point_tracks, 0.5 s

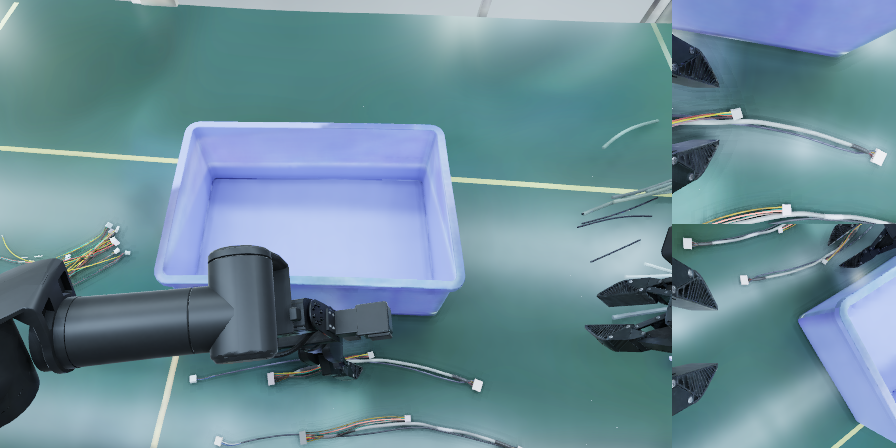R 371 122 629, -36 23 91, 54 -74 40, 50. L 31 227 794, 41 42 81, 3 88 -47, 50. Camera 834, 0 -47 -88
0: (696.6, 306.8, 0.520)
1: (595.5, 332.9, 0.615)
2: (610.9, 292.0, 0.643)
10: (324.2, 338.6, 0.697)
11: (354.8, 373.9, 0.777)
12: (352.8, 333.5, 0.810)

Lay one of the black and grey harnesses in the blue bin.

0: (696.5, 306.7, 0.520)
1: (595.4, 333.0, 0.615)
2: (610.8, 292.0, 0.643)
10: (324.5, 341.2, 0.705)
11: (354.0, 363.2, 0.796)
12: (353.3, 347.8, 0.809)
